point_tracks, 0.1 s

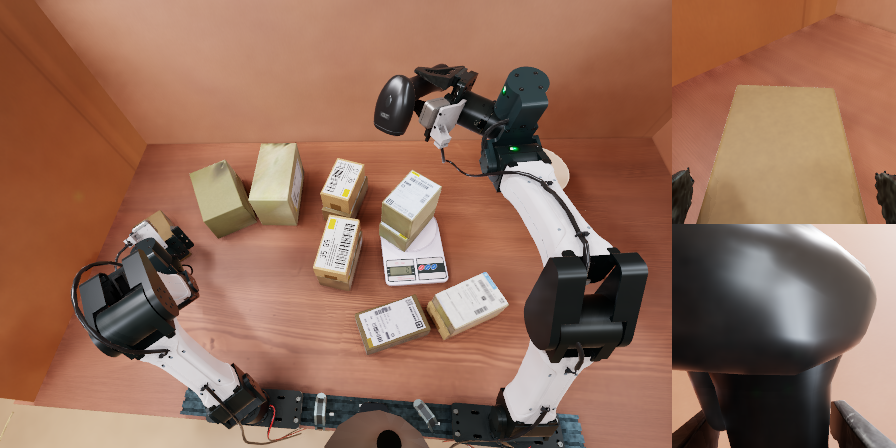R 148 -252 625, -80 -52 30, 13 -64 -76, 55. L -466 43 890, -56 -44 71, 77 -59 24, 91. Camera 822, -9 -49 -86
0: (477.2, 114.1, 0.589)
1: (410.7, 105.2, 0.653)
2: (423.2, 66.7, 0.597)
10: (167.1, 264.4, 0.805)
11: (176.5, 227.9, 0.903)
12: (138.2, 253.3, 0.876)

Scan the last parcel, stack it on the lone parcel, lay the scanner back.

0: (477.3, 114.1, 0.589)
1: (413.7, 95.7, 0.638)
2: (419.7, 77.5, 0.612)
10: (168.0, 265.6, 0.809)
11: (177.5, 229.2, 0.907)
12: (139.0, 254.4, 0.880)
